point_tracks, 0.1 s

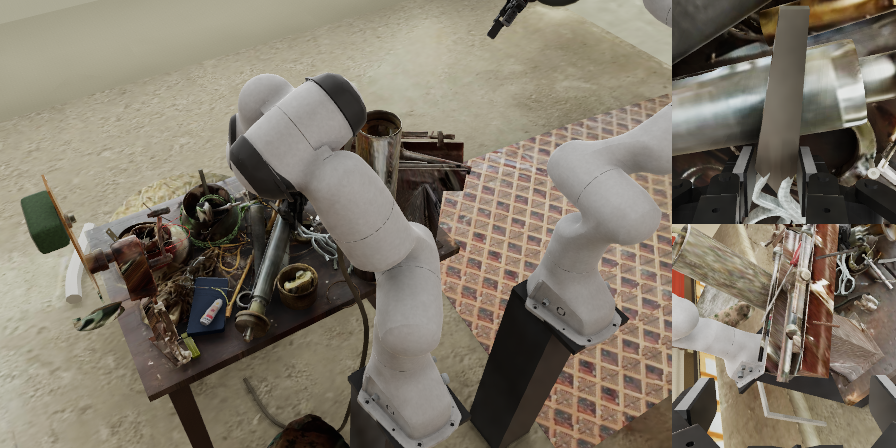R 383 -459 1388, -57 82 -5, -11 -1 99, 85. L -101 -8 1487, 2 79 61, 40 -57 72, 23. Camera 1150, -1 -68 -73
0: (526.6, -11.9, 1.394)
1: (507.4, 21.5, 1.336)
2: (490.6, 35.9, 1.440)
10: (292.9, 181.3, 1.413)
11: (299.8, 216.1, 1.502)
12: (292.2, 225.8, 1.471)

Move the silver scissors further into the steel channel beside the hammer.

0: (526.5, -11.9, 1.395)
1: (507.4, 21.6, 1.336)
2: (490.5, 35.9, 1.440)
10: (292.6, 178.9, 1.405)
11: (297.8, 216.5, 1.486)
12: (294.1, 221.1, 1.472)
